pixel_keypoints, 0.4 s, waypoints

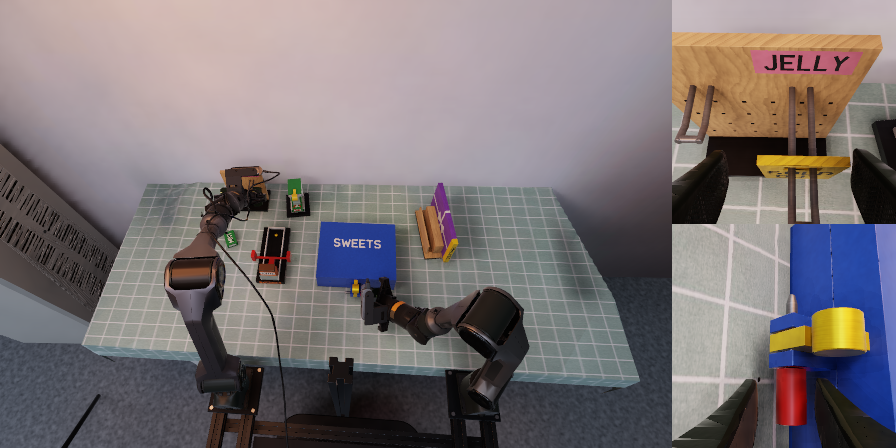R 87 200 1055, -51 -16 85, 1 -98 -18, 29. L -267 -91 1135, 3 -24 97, 100 -1 -4, 64. Camera 1053, -2 -50 -86

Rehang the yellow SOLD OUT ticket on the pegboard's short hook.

R558627509530615507530595509 L402466508426454507402454507
